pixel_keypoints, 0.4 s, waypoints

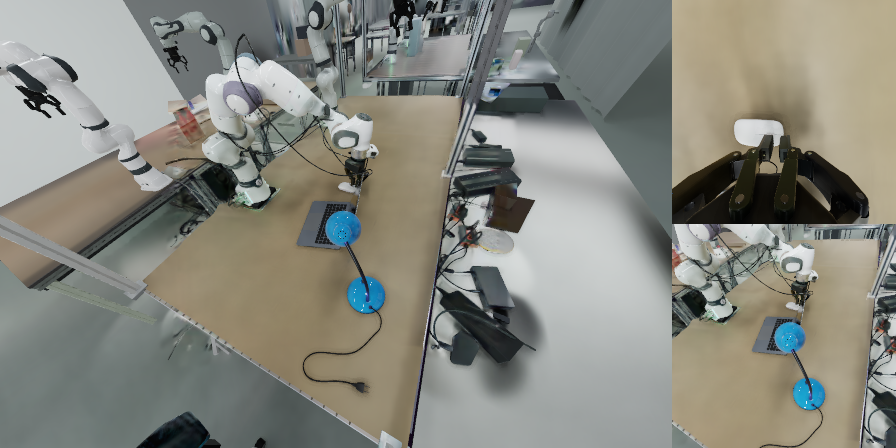R 105 -221 1103, -2 59 80, 86 43 -29, 10. Camera 745, -12 -65 -75

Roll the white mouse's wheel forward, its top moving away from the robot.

R518395462509420472523428458
